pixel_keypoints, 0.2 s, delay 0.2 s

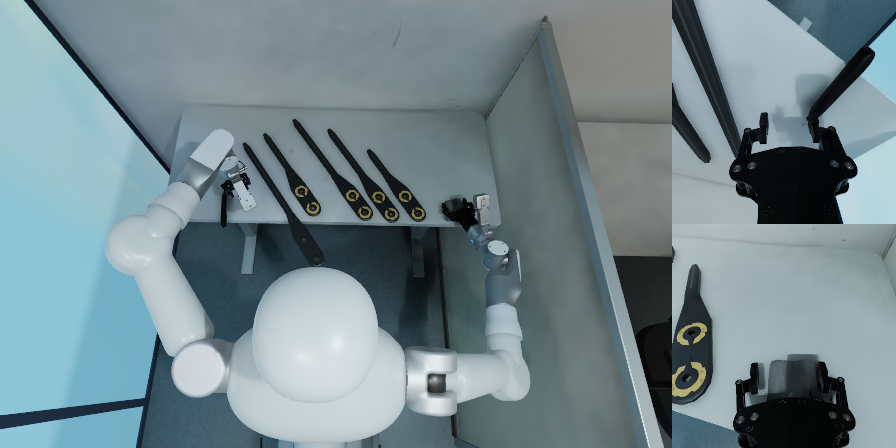R 420 -68 1305, -24 -65 72, 97 -22 12, 70. L -325 -115 1240, -6 31 95, -84 49 -22, 46. Camera 1202, 2 -38 -93

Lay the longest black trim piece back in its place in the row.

R621503479597472482613466479 L396425500394457499413441501
